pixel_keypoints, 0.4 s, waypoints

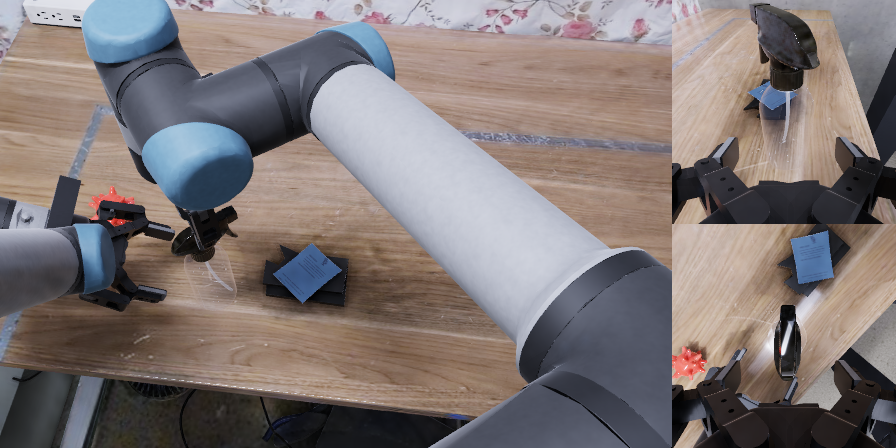R -174 -11 799, 0 54 84, 53 71 -46, 83. L -230 54 899, 88 24 40, 1 84 -54, 85. Camera 877, 0 -54 -84

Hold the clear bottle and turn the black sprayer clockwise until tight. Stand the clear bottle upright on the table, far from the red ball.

R340407520346466510372532526 L259536512344618511353517511
